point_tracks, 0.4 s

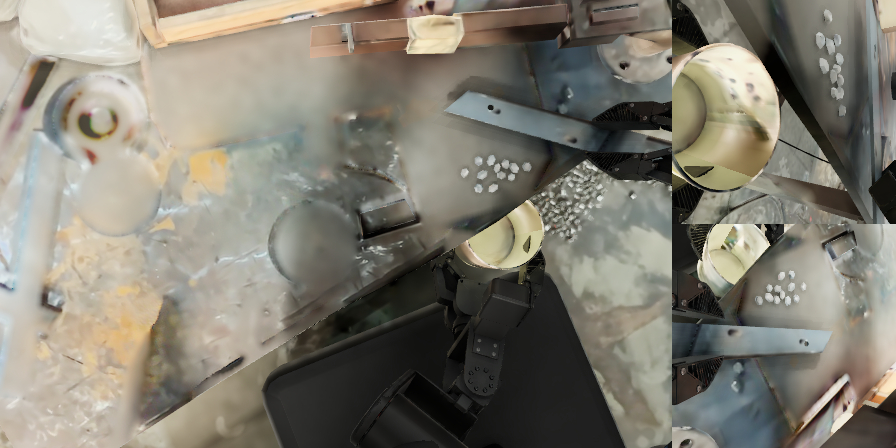R 307 -101 850, -64 -9 77, 27 -96 10, 36. L 208 2 972, 25 -79 56, 96 29 -1, 94. Camera 861, 2 -11 -99
0: (708.8, 136.4, 0.758)
1: (596.7, 158.8, 0.847)
2: (607.8, 113.3, 0.852)
10: (481.1, 302.9, 0.904)
11: (534.8, 238.3, 0.971)
12: (452.2, 213.1, 0.972)

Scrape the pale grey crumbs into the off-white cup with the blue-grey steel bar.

0: (699.9, 136.3, 0.775)
1: (594.4, 144.1, 0.866)
2: (598.3, 128.0, 0.868)
10: (486.9, 299.1, 0.905)
11: (525.5, 230.4, 0.972)
12: (473.3, 213.9, 0.973)
